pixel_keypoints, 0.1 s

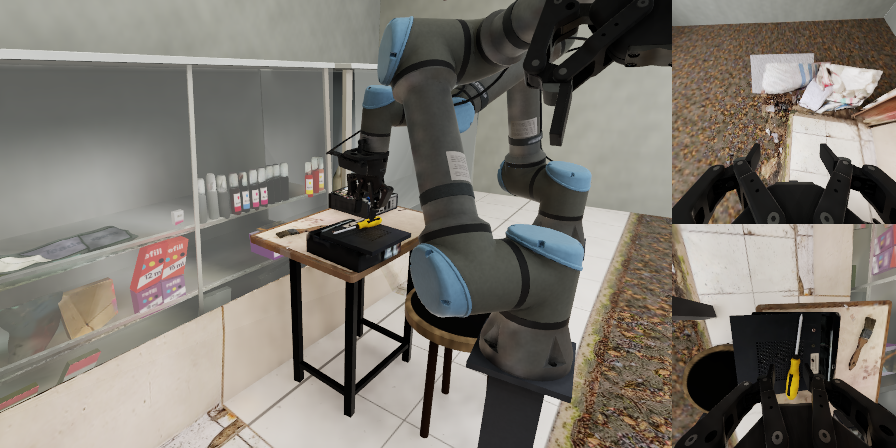R 78 -31 1092, -10 90 43, -72 -36 59, 47. L 189 -48 256, -26 96 -10, -84 -17 51, 87. Camera 469, 0 -94 -34

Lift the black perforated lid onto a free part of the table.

R557429459548496482534477471 L832137499705378499887398499
